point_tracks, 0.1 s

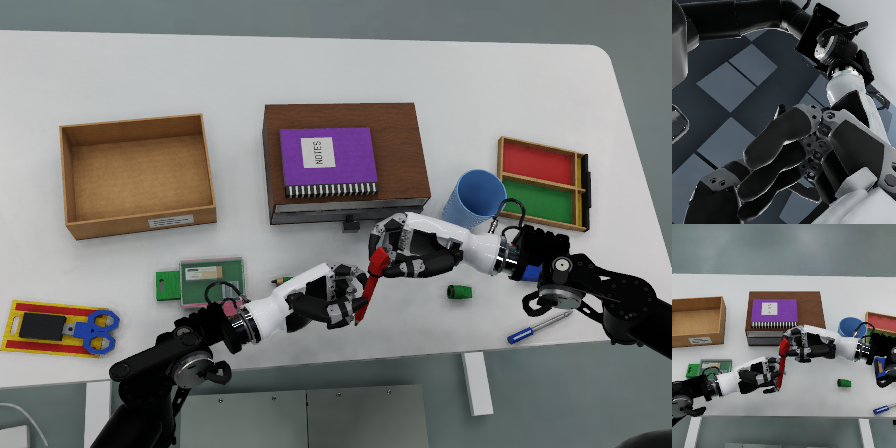R 53 50 760, -73 15 -66, -58 -64 50, 19, tips -45 124 183, -48 166 202, -49 123 148, -68 130 138, -87 137 128. L 42 94 801, 85 -12 -50, 35 -57 74, 10, tips 36 117 188, 39 165 199, 43 125 148, 65 130 140, 85 134 133. Camera 911, 17 -35 -92
0: (437.0, 247.1, 0.839)
1: (387.7, 274.4, 0.750)
2: (368.5, 253.5, 0.769)
3: (-0.045, 0.124, 0.183)
4: (-0.048, 0.166, 0.202)
5: (-0.049, 0.123, 0.148)
6: (-0.068, 0.130, 0.138)
7: (-0.087, 0.137, 0.128)
10: (293.4, 300.5, 0.861)
11: (370.8, 287.8, 0.812)
12: (363.8, 302.6, 0.790)
13: (0.036, 0.117, 0.188)
14: (0.039, 0.165, 0.199)
15: (0.043, 0.125, 0.148)
16: (0.065, 0.130, 0.140)
17: (0.085, 0.134, 0.133)

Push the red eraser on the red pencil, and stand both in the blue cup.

0: (437.0, 247.1, 0.839)
1: (382.9, 269.3, 0.755)
2: (373.1, 258.5, 0.765)
10: (293.4, 300.6, 0.861)
11: (369.7, 290.2, 0.808)
12: (365.0, 300.2, 0.793)
